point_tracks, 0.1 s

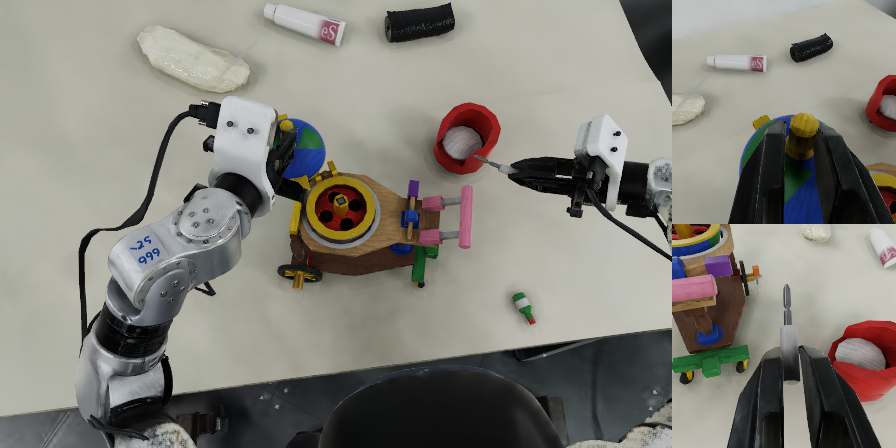R 225 -62 599, -87 -16 47, 36 -86 37, 9. L -55 -103 536, 33 -69 65, 94 32 -14, 15. Camera 686, 0 -37 -93
0: (631.5, 185.8, 0.542)
1: (516.1, 183.3, 0.593)
2: (521.5, 163.8, 0.604)
10: (235.1, 202.5, 0.458)
11: (300.5, 135.1, 0.533)
12: (271.4, 125.9, 0.538)

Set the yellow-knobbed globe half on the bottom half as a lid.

0: (619.9, 167.2, 0.520)
1: (501.7, 160.9, 0.567)
2: (505.5, 147.0, 0.574)
10: (258.6, 224.3, 0.436)
11: (317.0, 148.2, 0.511)
12: (299.4, 142.7, 0.514)
